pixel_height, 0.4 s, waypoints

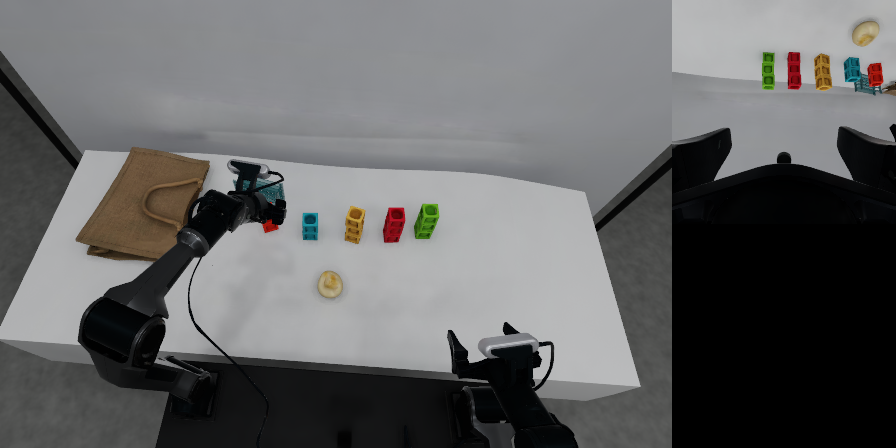R 281 758 207, -12 49 86, -99 -1 -14, 100. L -155 806 515, 16 81 57, -97 3 22, 80. Camera 1101, 1 86 50, 100 -2 0

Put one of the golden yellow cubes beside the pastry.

L329200241480511506501
